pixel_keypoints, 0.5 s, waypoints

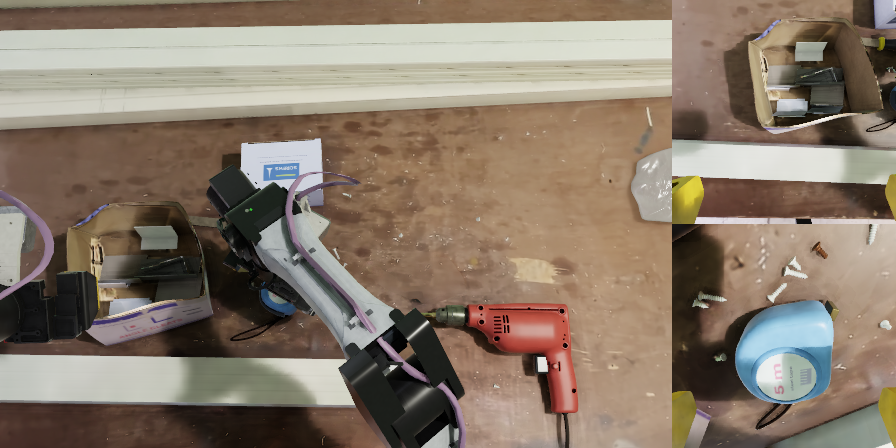R -80 84 956, 1 37 93, 86 47 -20, 94. L -327 75 708, 0 -10 100, 100 -4 0, 94. Camera 995, 0 -36 -93

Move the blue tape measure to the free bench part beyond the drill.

R442559555418569548480623550
